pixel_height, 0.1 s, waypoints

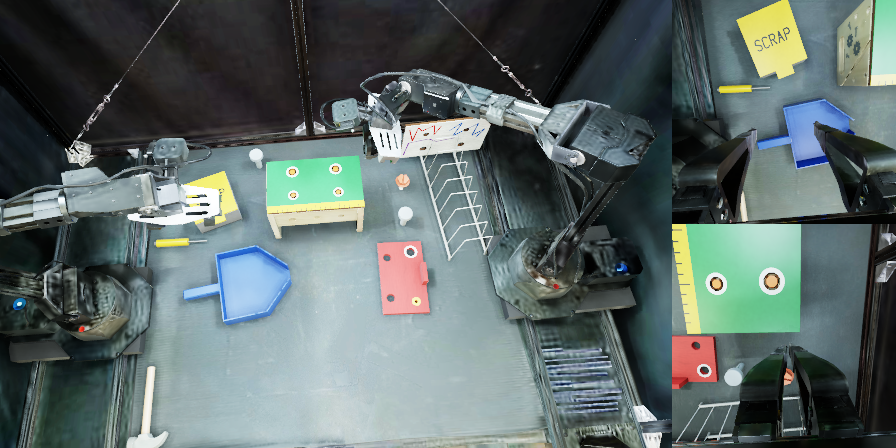R 56 827 551, -34 94 -4, -10 1 100, 0. L -285 774 374, -3 95 32, 100 1 7, 58. Camera 983, -1 91 42, 100 2 0

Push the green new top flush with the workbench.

R368157146500500500500 L192219208500500500501
